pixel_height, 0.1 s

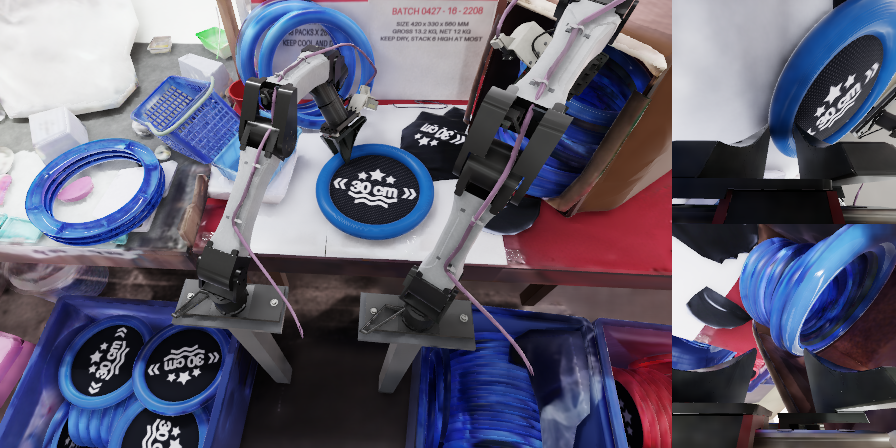R 419 493 585, 21 87 44, 62 -47 63, 75. L -1 738 679, 43 86 -26, 53 -48 -70, 36. Camera 762, -2 84 54, 100 3 0

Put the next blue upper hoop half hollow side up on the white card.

R563100268500500500501 L344151043502498497464
